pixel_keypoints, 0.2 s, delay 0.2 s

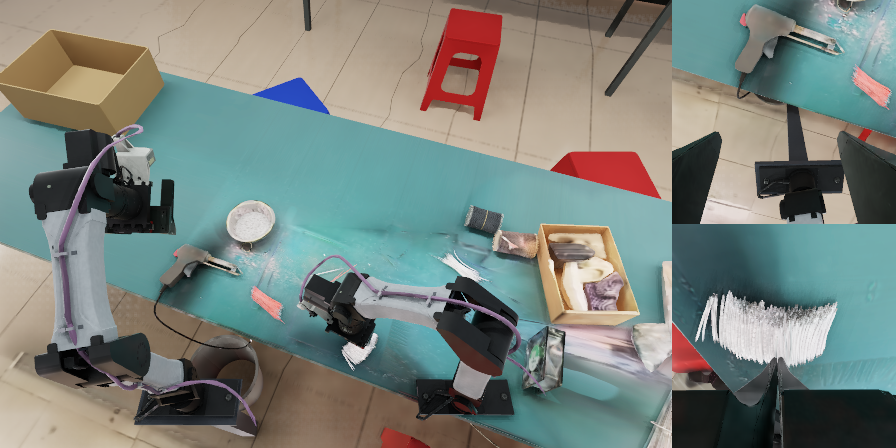R 67 280 939, 2 54 84, 49 -74 46, 0. L -372 7 788, 2 8 100, 100 1 -2, 87. Camera 978, 0 -53 -85

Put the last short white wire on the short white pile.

R530650493523683490531663499 L282498500
